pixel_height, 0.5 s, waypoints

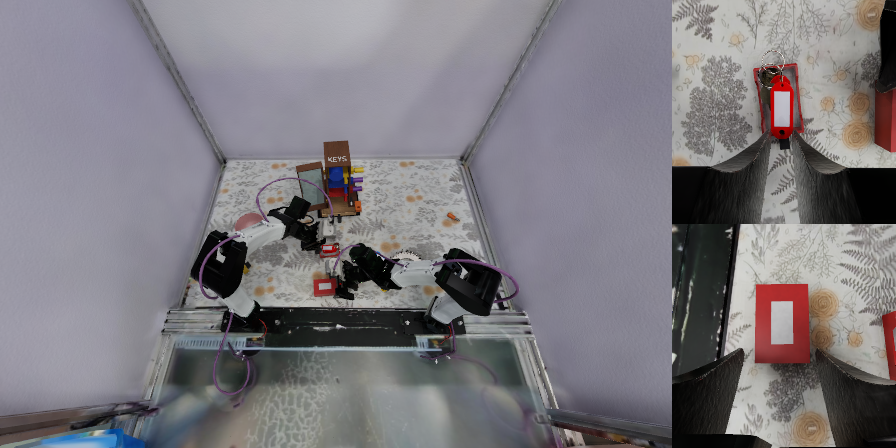R -22 921 293, -84 55 -6, -7 1 100, 77. L -76 903 438, 67 74 0, 0 1 -100, 21. Camera 957, -2 86 51, 100 2 0

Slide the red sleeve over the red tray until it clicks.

R332286025501499503459 L323246045503499519479
